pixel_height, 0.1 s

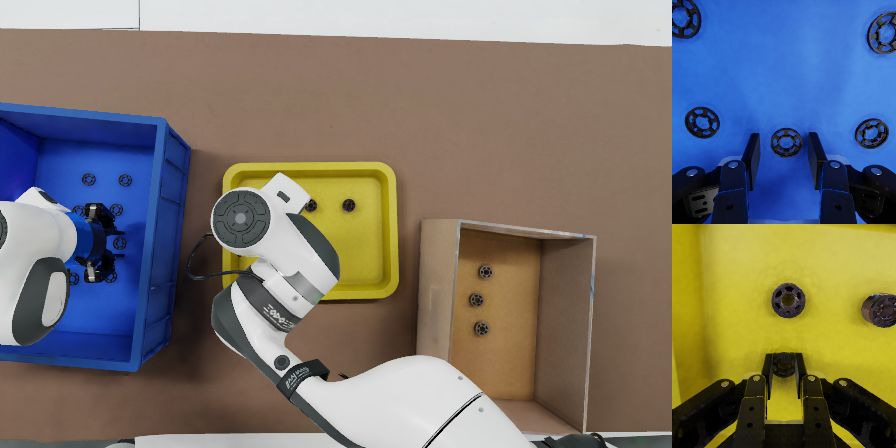R -87 844 44, 0 100 0, 99 0 12, 23. L -386 843 26, 0 100 0, -3 0 100, 40. Camera 862, 4 100 8, 100 -4 0

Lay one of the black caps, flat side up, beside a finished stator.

R274236018500500500477 L117243020500500500499
